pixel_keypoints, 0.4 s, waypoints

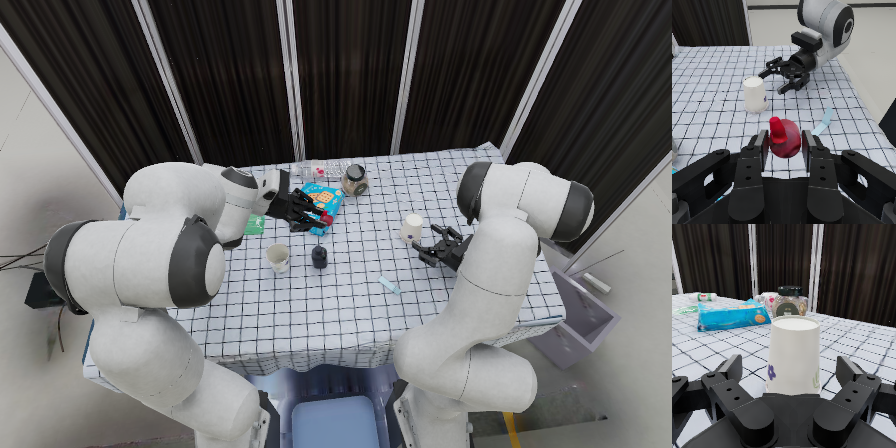R 273 34 1252, -67 -52 53, 74 -56 38, 85. L -44 -16 1086, 85 28 44, 3 82 -57, 30. Camera 1114, -1 -57 -82

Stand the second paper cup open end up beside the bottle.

R607538526568519527588493523 L444471500484495508484486492
